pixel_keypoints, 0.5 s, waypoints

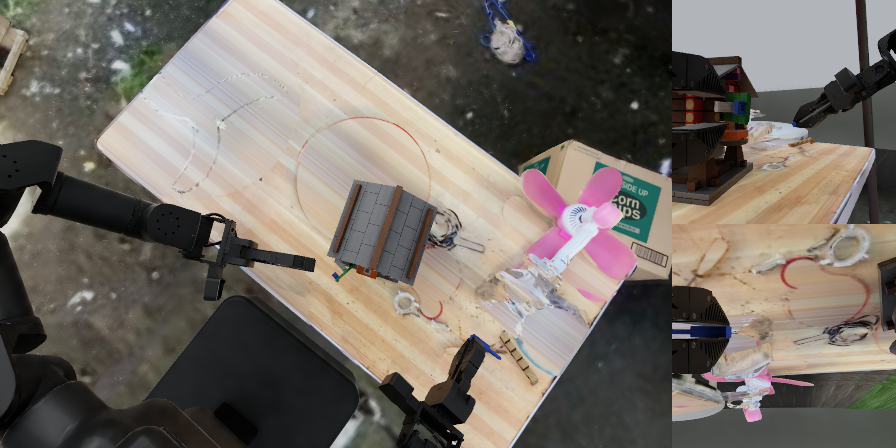R 293 259 856, 55 -56 63, 39 -50 -78, 13. L -58 86 855, 99 17 -4, 1 18 98, 28. Camera 985, 0 -18 -98

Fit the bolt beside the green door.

R603767485612676453620677463 L418546500474562496472559504
